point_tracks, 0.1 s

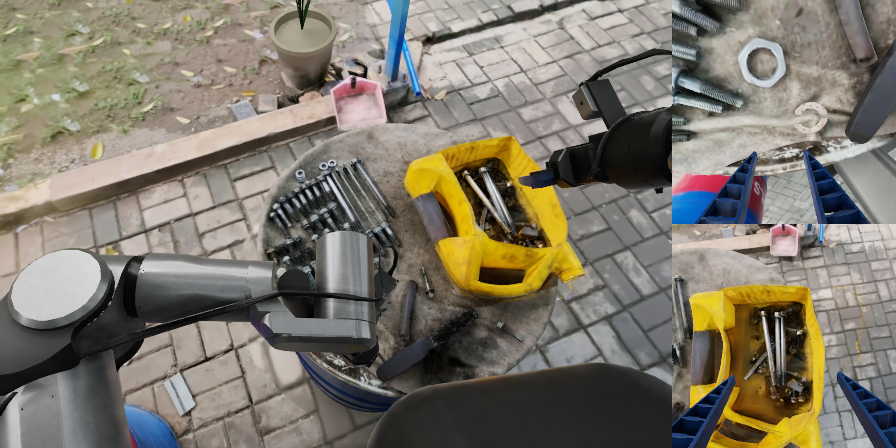R 353 -82 649, -11 -1 99, 97 -23 11, 101. L 6 207 679, 0 44 90, 78 56 -28, 46. Camera 732, 0 -45 -89
0: (612.4, 163.0, 0.530)
1: (519.1, 181.5, 0.643)
2: (586.5, 165.2, 0.656)
10: (340.4, 331.7, 0.571)
11: (355.2, 358.6, 0.670)
12: (324.7, 333.6, 0.688)

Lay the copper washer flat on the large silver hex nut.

0: (612.5, 163.2, 0.530)
1: (519.0, 181.5, 0.643)
2: (586.6, 165.3, 0.656)
10: (345.1, 331.4, 0.571)
11: (359.2, 358.2, 0.670)
12: (328.2, 333.0, 0.688)
